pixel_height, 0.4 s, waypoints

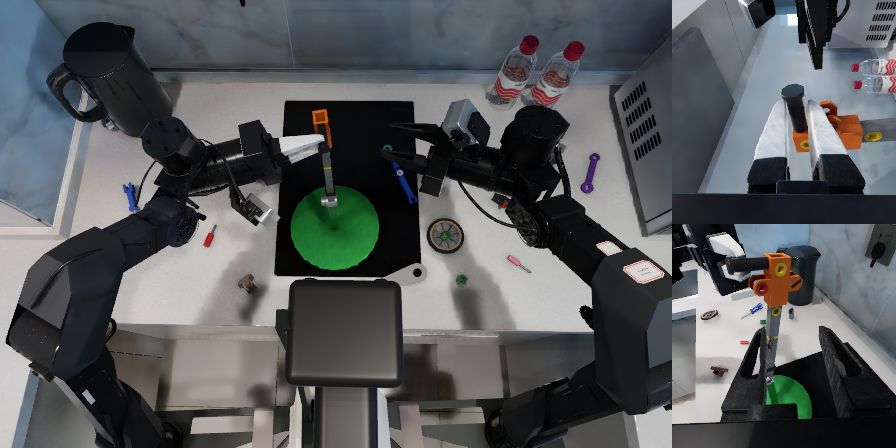R 79 568 318, -92 11 38, 38 3 92, 35. L -35 544 304, 97 -13 20, 12 99 8, 10. Camera 929, -1 95 32, 100 1 0

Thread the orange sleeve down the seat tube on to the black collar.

R397142362500500500499 L318150371499502501490
